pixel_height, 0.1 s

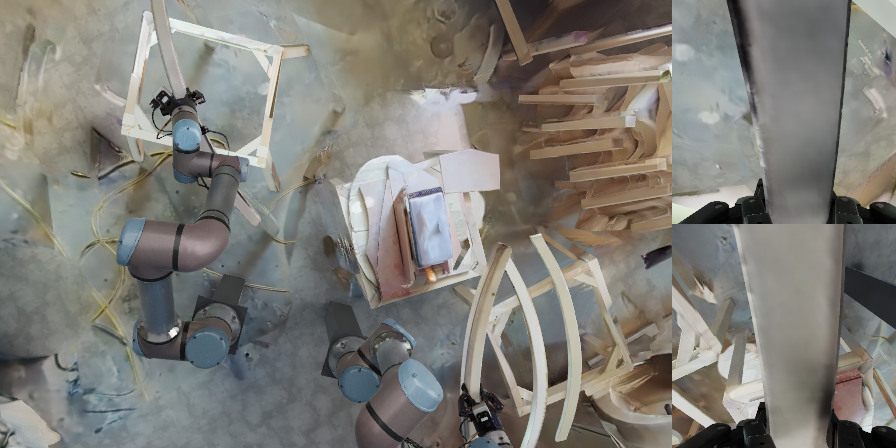R 560 1649 -739, -11 86 51, -99 -13 1, 45. L -333 1901 163, -20 87 46, -95 -5 -32, 43. Camera 2325, 8 99 -13, 100 -8 0

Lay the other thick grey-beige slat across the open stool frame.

R471387675500500500460 L182094414500500500459
